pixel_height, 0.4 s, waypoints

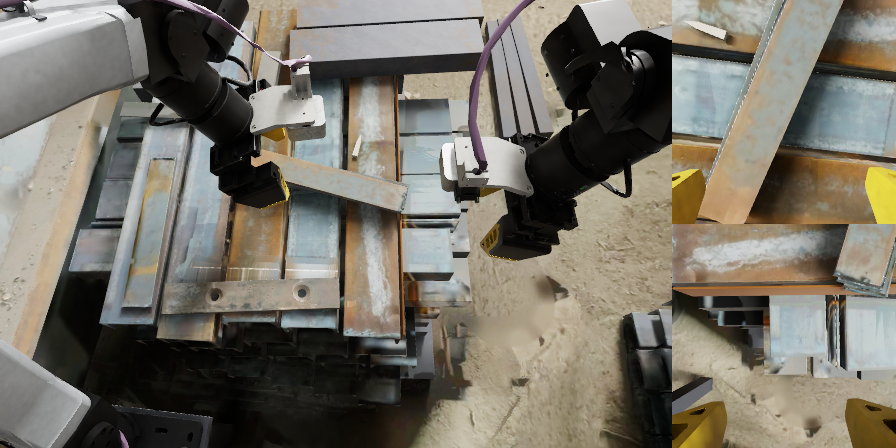R 146 454 213, -41 91 -1, 1 2 100, 61. L -98 467 299, 40 92 1, 11 -3 -99, 84. Camera 554, -5 91 41, 100 5 0

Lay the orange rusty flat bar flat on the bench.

R488216099500500500501 L319157082503544499499
